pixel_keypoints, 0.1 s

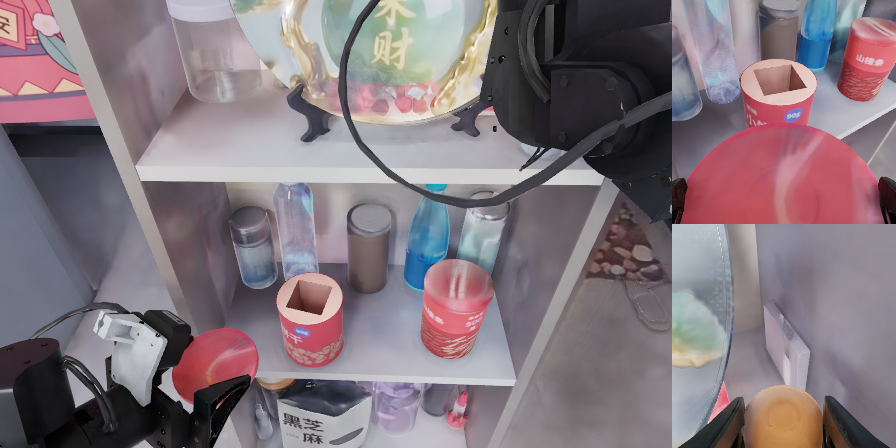R 194 -140 391, 45 -39 80, 89 27 -37, 38. L -139 154 517, 58 -25 78, 80 33 -49, 90. Camera 625, -3 -74 -67

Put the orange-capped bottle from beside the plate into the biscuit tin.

R722262471700231475766243482 L270804500407744505346678495
